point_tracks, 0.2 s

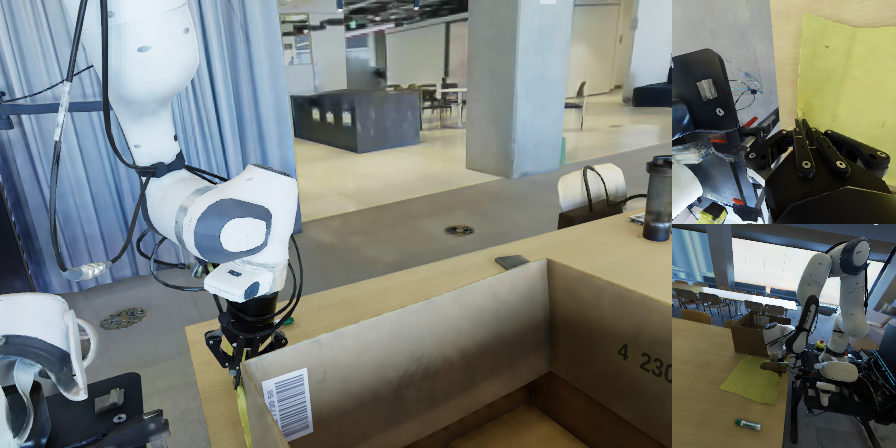R -154 251 733, -18 96 23, 92 9 37, 9. Camera 543, -6 -94 -33
0: (250.8, 312.3, 0.705)
1: (231.2, 380.6, 0.728)
2: (249.1, 379.9, 0.738)

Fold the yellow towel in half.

0: (250.3, 310.4, 0.705)
1: (233.7, 378.9, 0.728)
2: (246.2, 378.4, 0.736)
